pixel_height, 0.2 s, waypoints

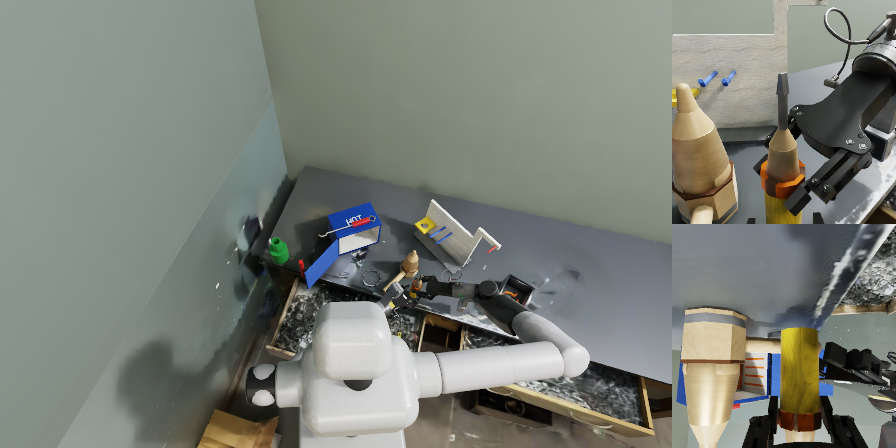R 282 1237 547, -82 46 33, -38 -1 -93, 39. L 267 1288 538, 79 31 52, 55 0 -84, 56. Camera 1340, -2 83 56, 100 2 0

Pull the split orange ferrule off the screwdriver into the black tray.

R417286103500500500461 L412293051500500500499
